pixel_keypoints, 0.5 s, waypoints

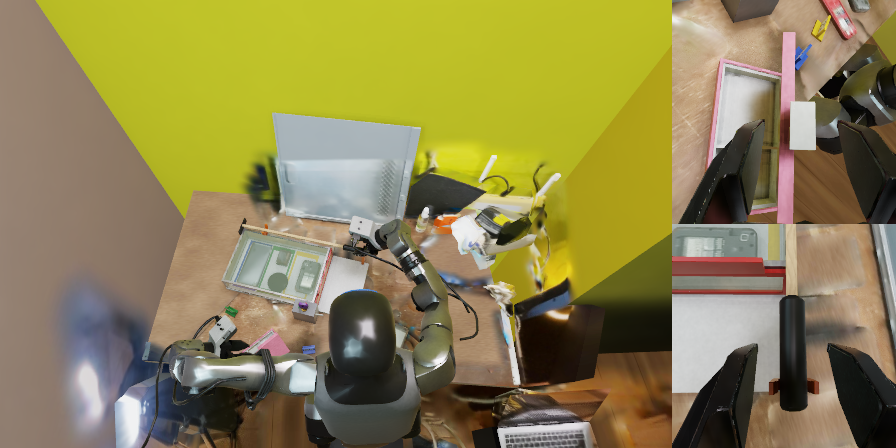R 63 65 1158, -58 27 77, 26 -83 49, 42. L -220 323 1020, 76 17 63, 56 32 -76, 46. Camera 1156, -2 -50 -87

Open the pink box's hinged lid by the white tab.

R549518500519549498524518502 L370693504417695520414688486
